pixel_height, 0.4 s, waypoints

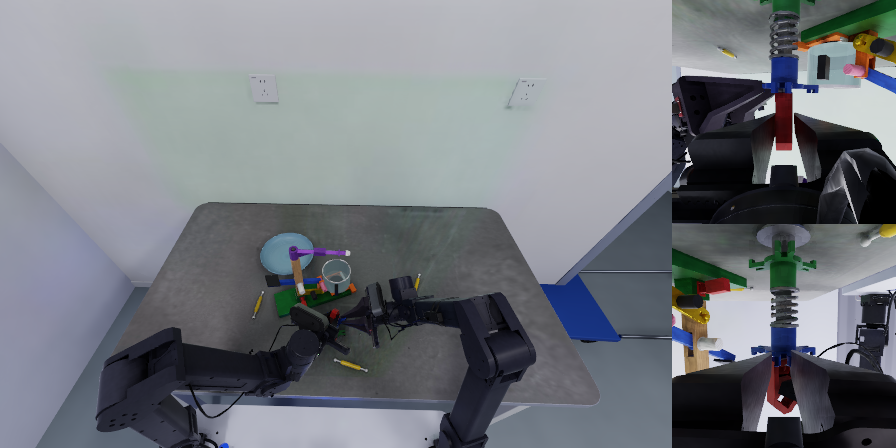R 27 744 353, -97 26 -5, 5 -1 -100, 14. L -4 714 351, 50 31 81, -85 2 52, 14. Camera 849, 0 71 70, 100 0 0

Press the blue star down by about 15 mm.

R345320105500500500486 L335317133501541502486
